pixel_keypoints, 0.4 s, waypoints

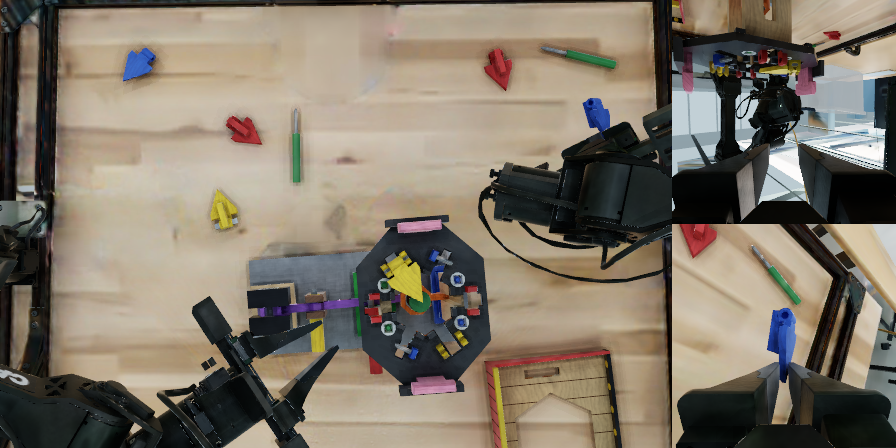R 324 -106 756, 35 -52 78, 73 -37 -57, 7. L -16 113 608, 81 -53 27, -56 -83 5, 25. Camera 870, -3 -5 -100

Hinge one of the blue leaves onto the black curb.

R775433457766369461784357465 L378787499471645499496703499
